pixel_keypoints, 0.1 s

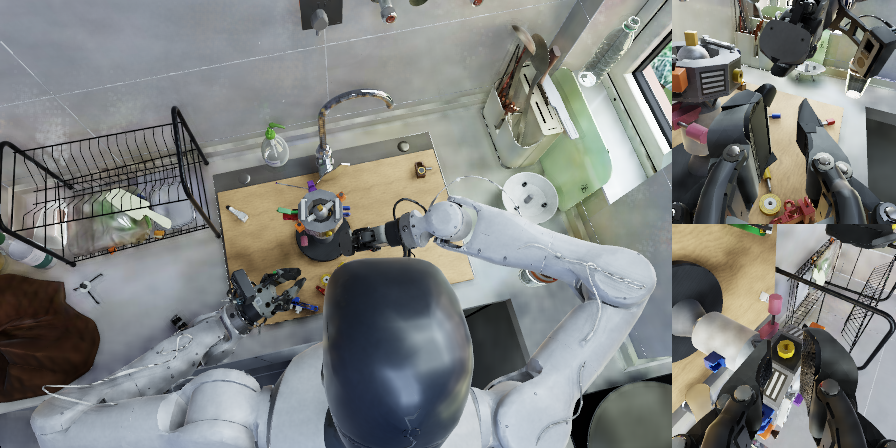R 20 49 1077, -87 23 44, -47 -10 -88, 19. L -82 118 1053, 81 -58 -4, 52 75 -41, 13. Camera 1243, -1 -32 -95

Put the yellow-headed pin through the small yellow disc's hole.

R565512492520528496512527490 L421625500466586501461572499
